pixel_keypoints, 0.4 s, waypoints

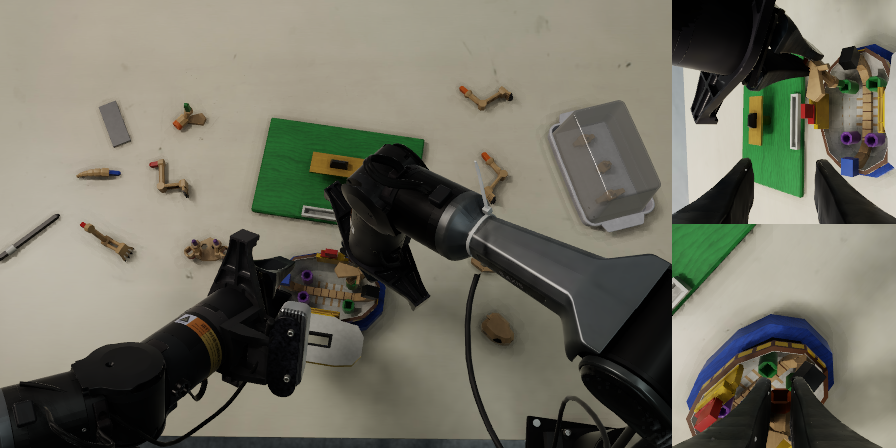R 42 47 795, -2 37 93, 58 76 -29, 13. L -58 61 700, 48 -33 81, -11 90 43, 33. Camera 865, -1 -33 -94

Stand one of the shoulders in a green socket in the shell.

R541502516530538514544563518 L391655582482661544460559582
